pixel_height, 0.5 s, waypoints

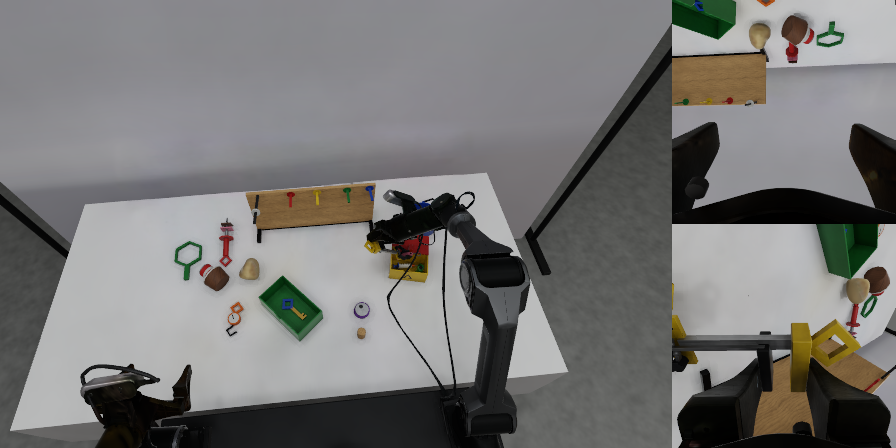R 87 879 544, -67 73 13, -74 -65 -20, 34. L -342 739 173, 1 50 86, -100 -1 2, 99. Camera 1042, -2 83 56, 100 2 0

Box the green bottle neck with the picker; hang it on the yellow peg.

R376247118500501500486 L158373303
